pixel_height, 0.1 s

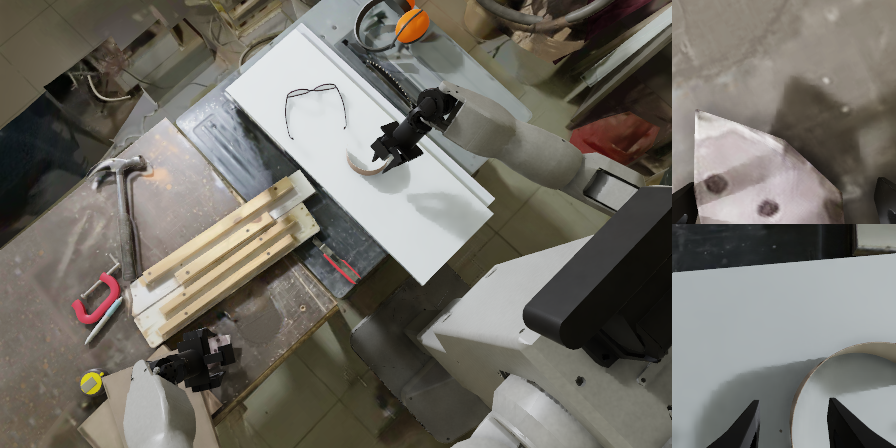R 111 1049 355, -49 79 -38, -61 0 79, 35. L -289 1139 -98, 34 93 12, 25 3 -97, 89. Camera 1152, 0 98 19, 100 0 0

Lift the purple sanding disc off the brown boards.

R383161115501500499502 L216352012502498501501
